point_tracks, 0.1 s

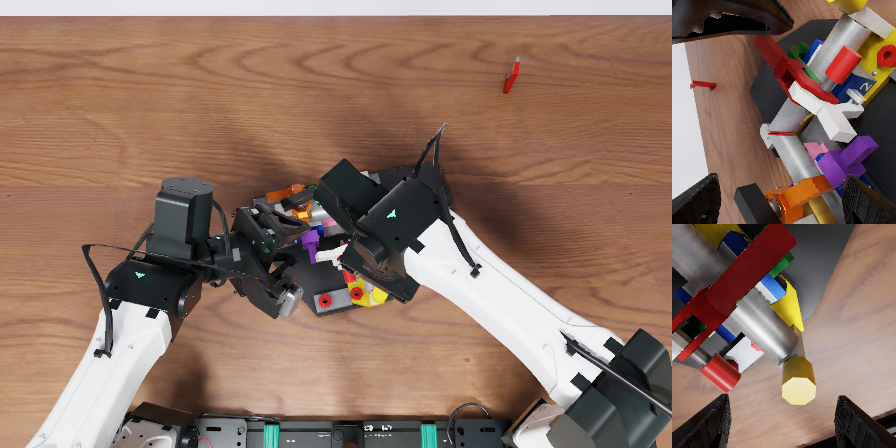R 64 68 777, 2 28 96, 85 50 -16, 51. L -56 27 769, 74 -12 66, -35 77 53, 59. Camera 908, 0 -32 -95
0: (388.8, 253.1, 0.661)
1: (360.5, 259.9, 0.782)
2: (404.7, 286.1, 0.771)
10: (218.1, 257.1, 0.689)
11: (286.2, 264.5, 0.790)
12: (304.3, 221.2, 0.748)

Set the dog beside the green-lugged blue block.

0: (399.1, 226.7, 0.662)
1: (374.3, 225.1, 0.786)
2: (421.1, 246.7, 0.776)
10: (218.1, 257.1, 0.689)
11: (286.1, 264.7, 0.790)
12: (304.5, 221.1, 0.747)
